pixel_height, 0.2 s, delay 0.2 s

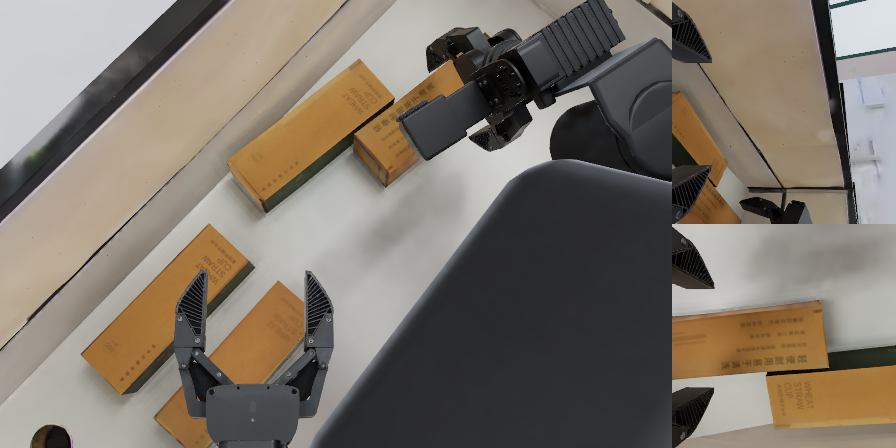R 137 760 295, -15 97 19, -53 -24 81, 87. L -73 628 77, -2 19 98, 100 10 0, 90. Camera 856, 0 98 19, 100 0 0

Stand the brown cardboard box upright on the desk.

R451085091510492474507 L257269229500500500499
